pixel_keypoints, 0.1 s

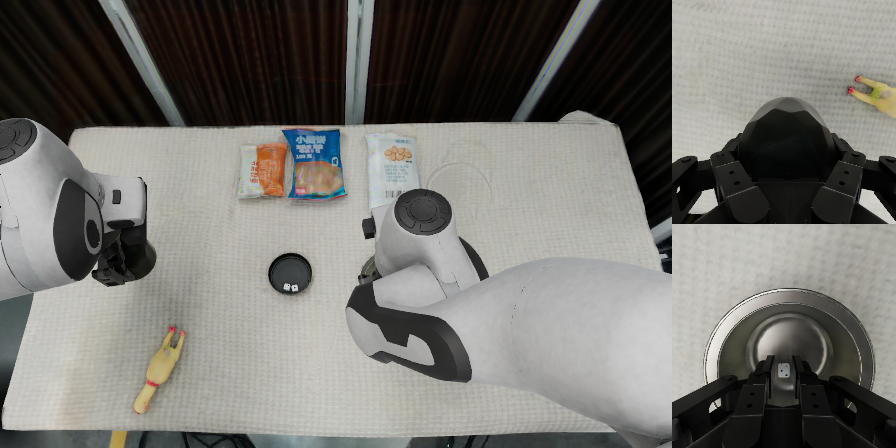R 101 116 878, -1 40 92, 98 -19 9, 17. L -343 49 788, -1 41 91, 15 90 -40, 67. Camera 883, 1 -40 -92

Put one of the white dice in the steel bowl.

R564563500544599500566592500 L260500500292576504293514496
